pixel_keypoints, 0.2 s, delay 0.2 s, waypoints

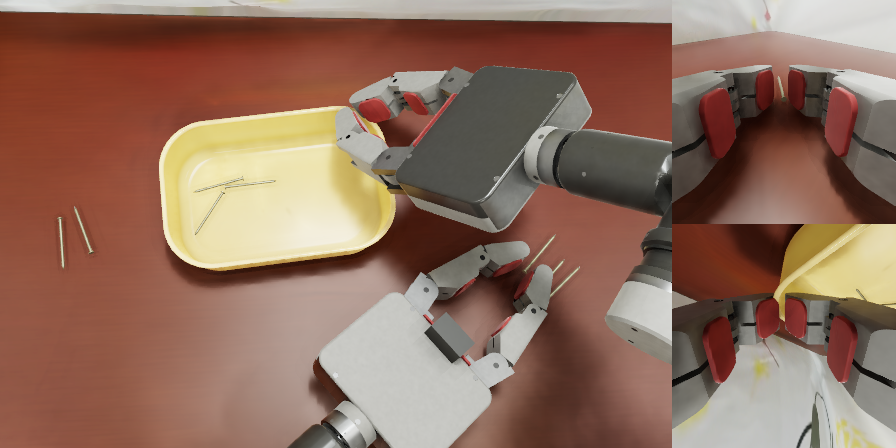R 19 -120 774, -57 -24 79, -63 74 -23, 9. L 214 44 773, 73 -54 43, 65 73 -18, 21. Camera 769, 3 -27 -96

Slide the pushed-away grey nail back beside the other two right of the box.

R589360500524327499510350500 L622652501703573502680537501
